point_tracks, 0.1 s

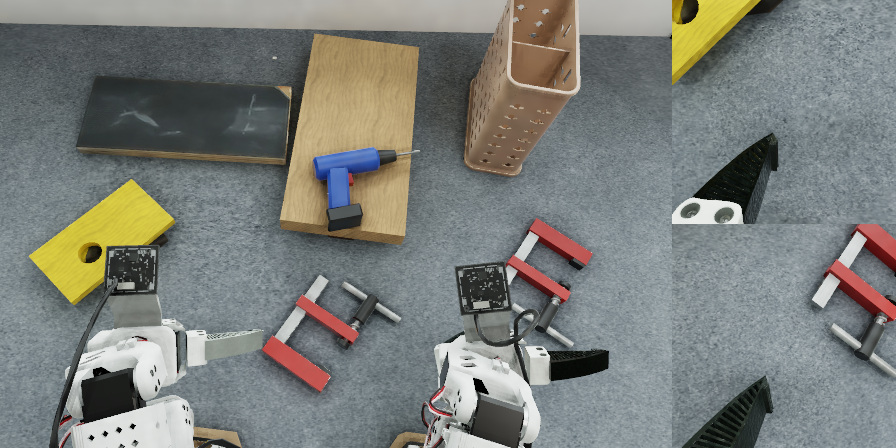R 147 105 513, 17 -15 97, 97 -13 -19, 110. L -160 100 500, -16 -5 99, 99 -2 15, 107. Camera 560, 5 -42 -91
0: (507.6, 390.7, 0.396)
1: (421.1, 339.9, 0.525)
2: (560.9, 326.8, 0.501)
10: (137.4, 372.2, 0.382)
11: (233.5, 327.4, 0.510)
12: (92.6, 334.4, 0.491)

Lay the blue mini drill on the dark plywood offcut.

10: (151.6, 336.7, 0.362)
11: (245.5, 300.1, 0.486)
12: (127.5, 301.4, 0.478)
